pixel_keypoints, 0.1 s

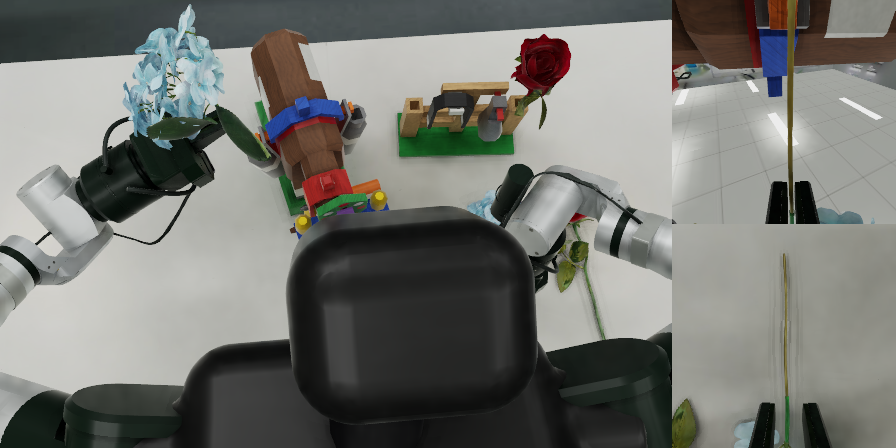R 271 98 1121, -6 50 86, -98 -18 4, 18. L -151 -132 879, 86 -51 -9, -48 -85 22, 3. Camera 1192, 0 -22 -98

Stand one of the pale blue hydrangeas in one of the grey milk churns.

R684537500675592500651585500 L307420502381340502387358503
